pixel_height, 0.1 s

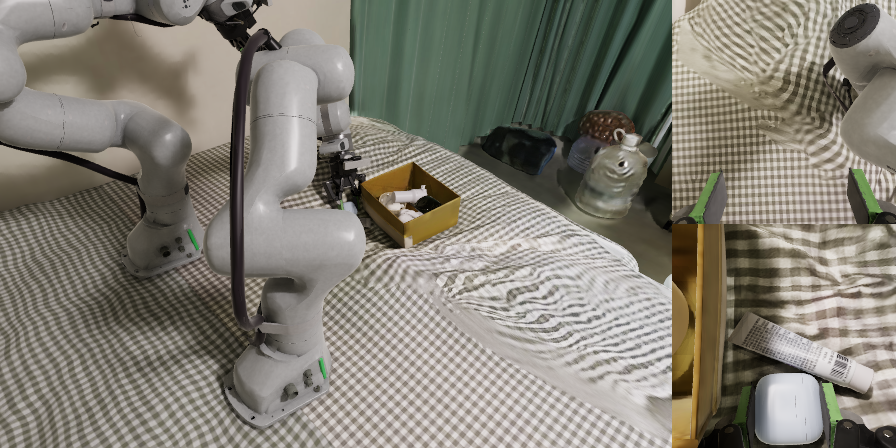R 36 791 1065, 17 85 -50, -89 -9 -46, 49. L -209 395 1184, 36 86 36, 65 4 -76, 87. Camera 808, 0 63 78, 100 1 0

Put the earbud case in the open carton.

R345203029500500499460 L260064414500500500501
